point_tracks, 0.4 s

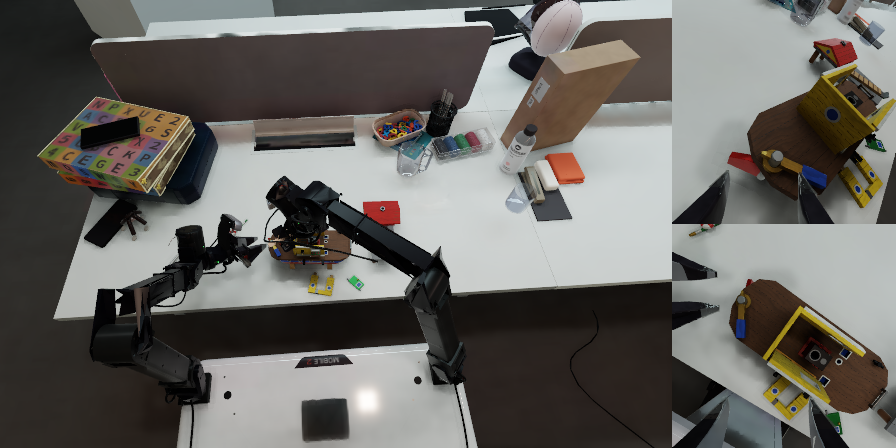R -92 27 895, -22 25 94, 82 -47 32, 49. L -213 52 996, 76 -25 60, 65 36 -67, 41. Camera 981, -1 -50 -87
0: (305.4, 222.4, 0.782)
1: (286.2, 241.8, 0.884)
2: (310.4, 228.1, 0.906)
10: (215.7, 256.6, 0.924)
11: (263.6, 247.7, 0.976)
12: (252.1, 238.8, 1.016)

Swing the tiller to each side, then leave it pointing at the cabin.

0: (359.5, 246.7, 0.764)
1: (319.5, 258.9, 0.856)
2: (354.6, 234.7, 0.894)
10: (225.9, 244.2, 0.885)
11: (269.6, 242.7, 0.968)
12: (257.1, 245.8, 0.996)
